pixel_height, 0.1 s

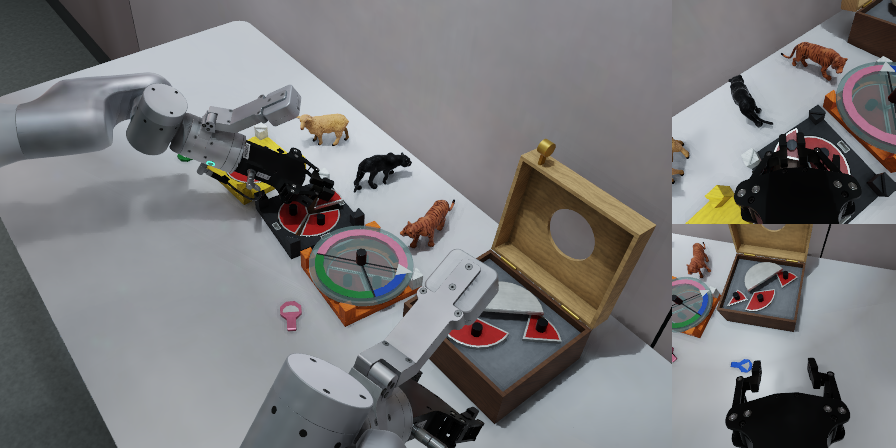R 93 564 341, 46 71 54, 76 0 -65, 56. L -19 671 754, 87 49 3, -1 9 -100, 12. Camera 717, 0 70 71, 100 0 0

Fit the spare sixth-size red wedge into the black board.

R437399153500500500502 L322185044501499499488
